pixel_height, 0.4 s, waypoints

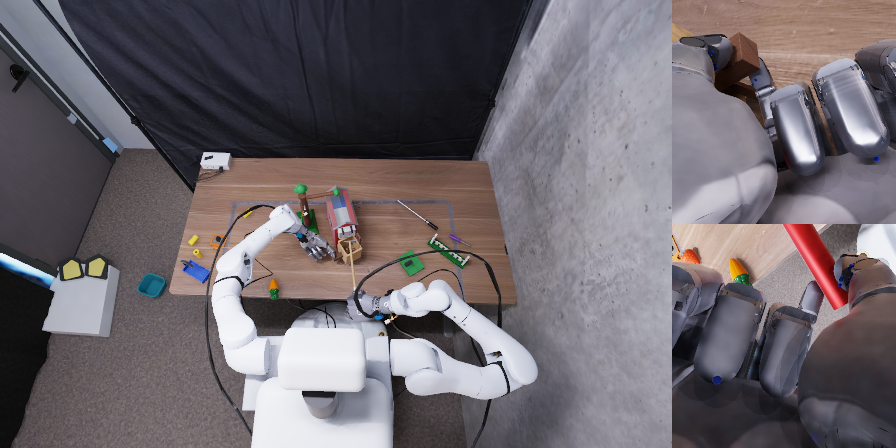R 53 1259 313, -8 85 51, 100 7 4, 13, tips -52 -151 231, -51 -173 232, -28 -145 135, -6 -146 132, 13 -153 122. L -27 1369 544, 64 7 -76, -12 99 -1, 14, tips -65 156 214, -67 179 216, -37 152 123, -16 154 122, 3 162 113. Camera 1455, -2 89 46, 100 2 0

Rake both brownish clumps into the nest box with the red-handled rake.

R366299221500512501492t500500500i500499500 L335258086500500500486t500500500i500499500r500500500
